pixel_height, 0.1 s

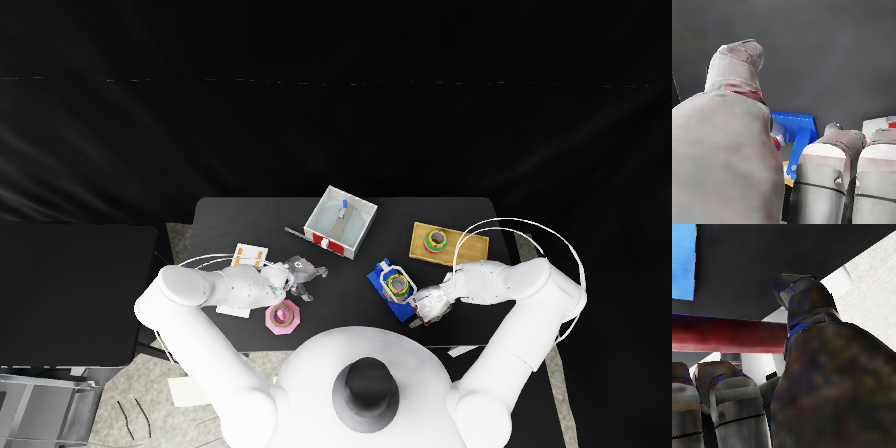R 277 1228 262, -2 100 -6, 98 3 20, 46, tips -44 -73 196, -41 -129 197, -18 -80 94, 2 -80 88, 23 -81 82. L -79 1193 365, 18 98 -10, 47 0 88, 76, tips -51 59 197, -50 148 197, -17 77 97, 3 78 92, 24 78 85. Camera 1295, -1 90 45, 100 1 0

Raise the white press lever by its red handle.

R423320064500500500476t504492498i503510498l500500500 L314286101500500500502t500501500i500499500r500500500
